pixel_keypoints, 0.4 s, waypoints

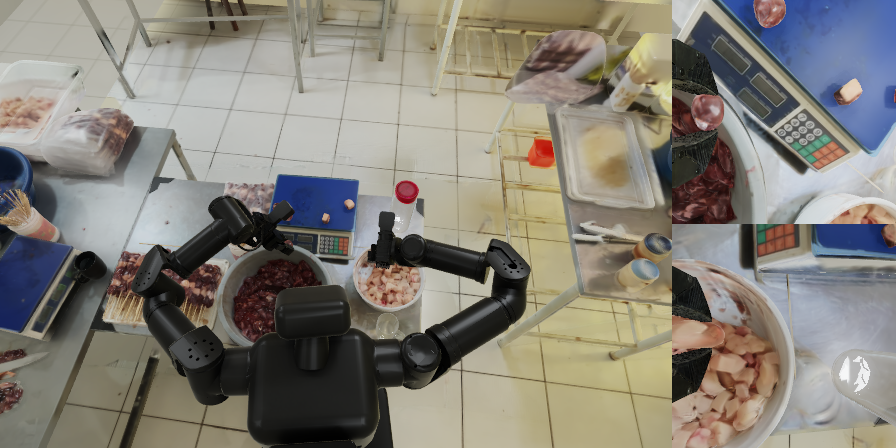R 153 128 1407, 4 22 97, 99 10 -7, 26. L -167 75 1425, 36 25 90, 57 70 -42, 31. Camera 1427, -1 -51 -86

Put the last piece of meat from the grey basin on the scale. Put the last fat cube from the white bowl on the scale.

R526501532518512528527510532 L450482525469503523464491520
